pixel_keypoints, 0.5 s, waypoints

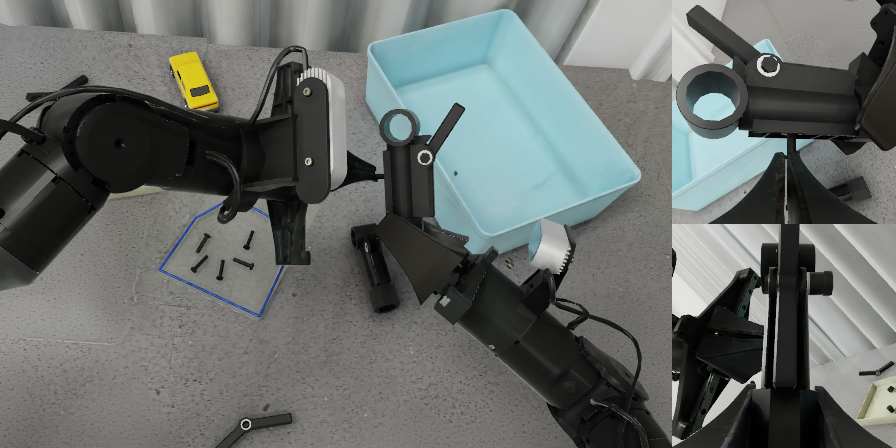R 56 6 543, -76 -65 6, 23 -18 96, 30. L 14 -43 536, 75 5 66, 1 100 -8, 0. Camera 714, 11 -50 -86

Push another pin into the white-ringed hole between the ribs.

R675649500565513527568506475 L393403509514445511514411511
